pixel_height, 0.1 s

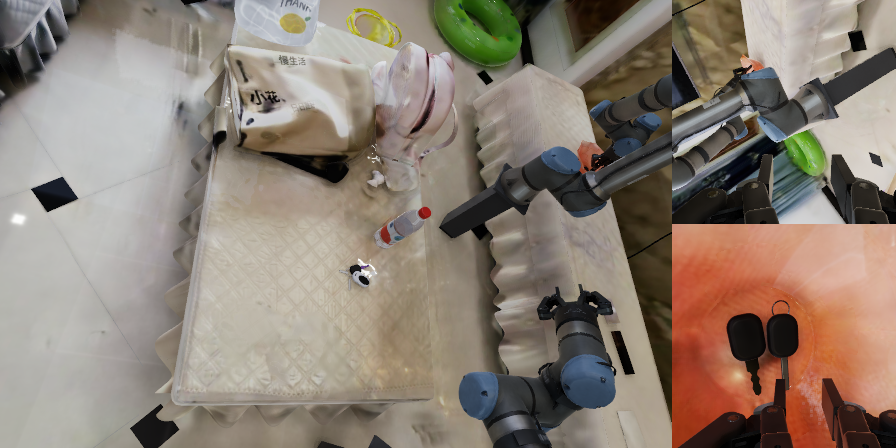R 1613 893 900, 33 94 -8, 92 -34 -21, 26. L 833 597 219, 62 42 66, -56 83 1, 41. Camera 945, 35 84 41, 92 -38 0

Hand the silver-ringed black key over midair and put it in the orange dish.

R605165100500500500499 L570291348500500500501
